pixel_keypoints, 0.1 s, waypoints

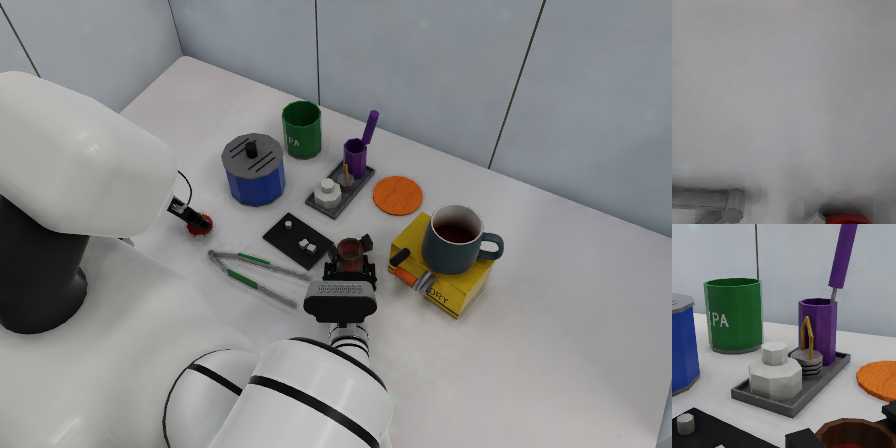R 24 67 961, 3 -57 82, 100 2 -2, 47. L -254 -9 1003, 26 29 92, -78 -50 38, 36. Camera 835, 0 -59 -81

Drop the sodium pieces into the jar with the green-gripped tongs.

R513628500508558500520558501 L321442469342466477375495466
